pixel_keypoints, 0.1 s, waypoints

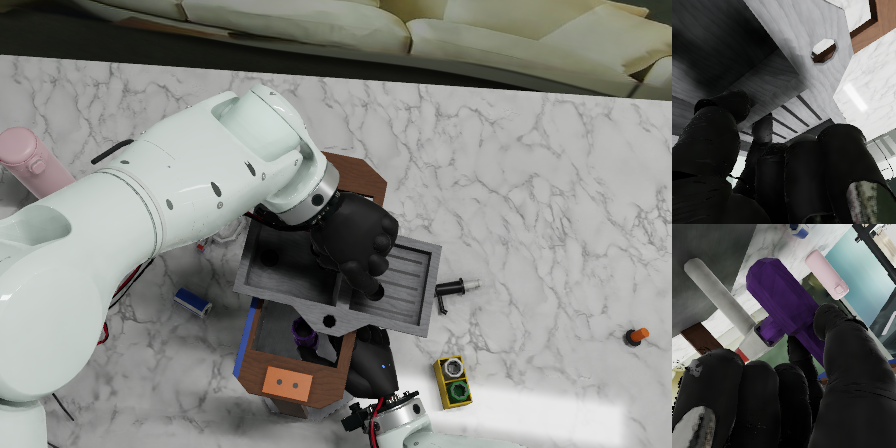R -42 155 983, -98 -20 7, -21 92 -33, 21, tips 18 -134 186, 13 -161 183, -10 -138 116, 10 -132 107, 20 -121 92. L 18 63 890, -24 59 77, 96 24 11, 13, tips 4 142 189, 5 165 192, -10 135 108, 3 134 100, 19 124 93. Camera 1122, 0 -34 -94

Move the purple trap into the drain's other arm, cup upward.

R554695501471659496467680503t500500500 L541490500522578499506572501t500500500i500500500
